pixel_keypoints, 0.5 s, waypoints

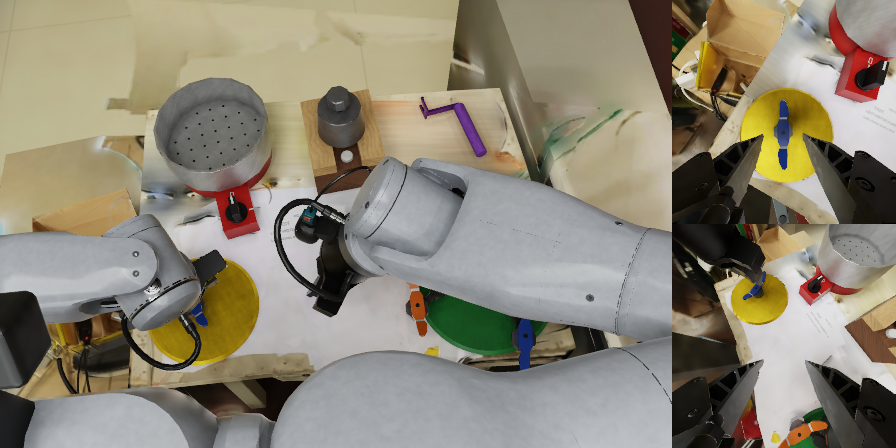R -14 60 800, -32 26 91, 38 -84 38, 50. L -205 105 875, -8 22 97, 81 -55 20, 48. Camera 876, -7 -43 -90

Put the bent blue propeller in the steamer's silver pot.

R522539500478605501499537499 L341599511373593509333633511
